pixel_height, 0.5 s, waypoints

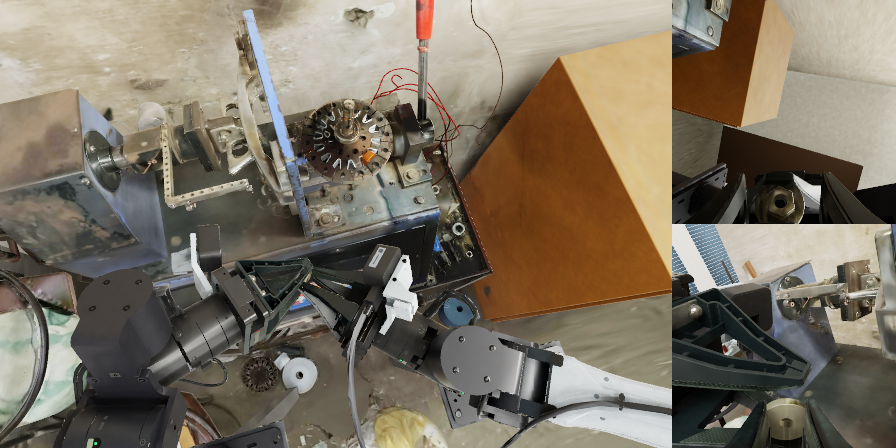R -27 472 72, -87 2 49, 46 34 82, 19. L -44 470 79, 77 33 54, 20 -93 29, 38. Camera 1015, 0 96 29, 100 0 0

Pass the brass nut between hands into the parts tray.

R377277468481497475481 L274255473557503548501
